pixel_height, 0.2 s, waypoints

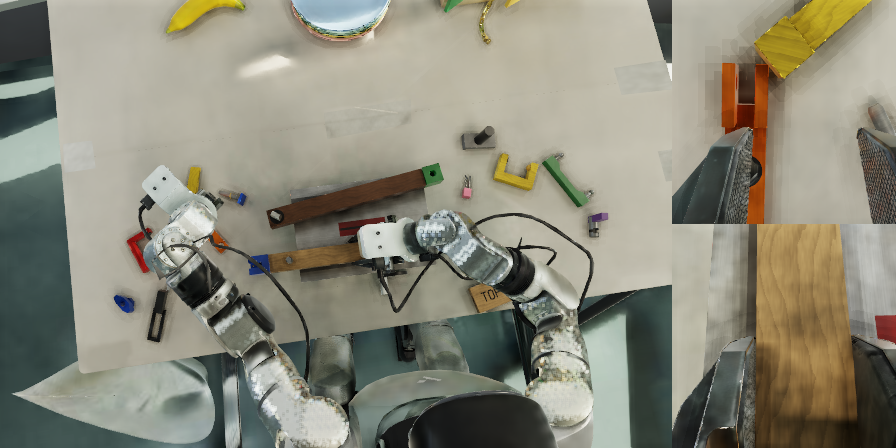R 35 752 73, -76 64 -11, -13 1 99, 30. L -238 780 157, -21 92 32, 70 -9 71, 37. Camera 833, 0 99 16, 100 0 0

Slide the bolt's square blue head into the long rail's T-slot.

R357252081500500500470 L207203055493480495499
